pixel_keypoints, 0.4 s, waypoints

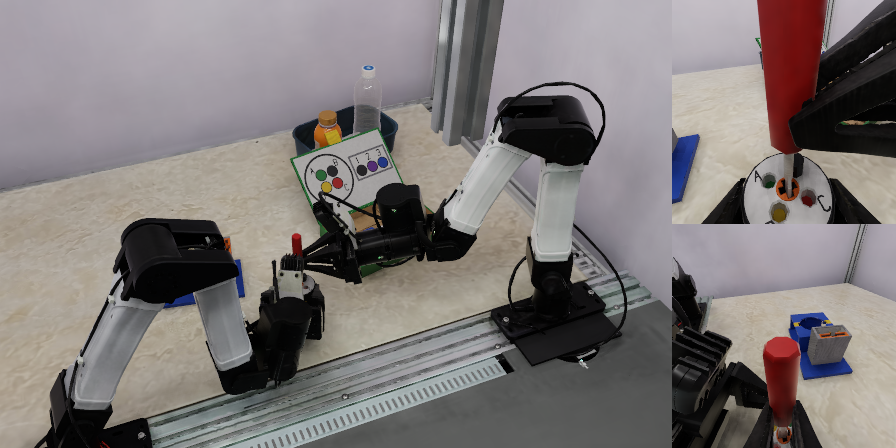R -53 61 1152, -97 20 11, -5 -64 77, 15. L -64 114 1189, 12 -52 84, 99 7 -10, 56. Camera 909, -1 -77 -64

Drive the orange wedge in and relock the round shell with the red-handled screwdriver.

R539519514473559507471547497 L452666500475600501456597498
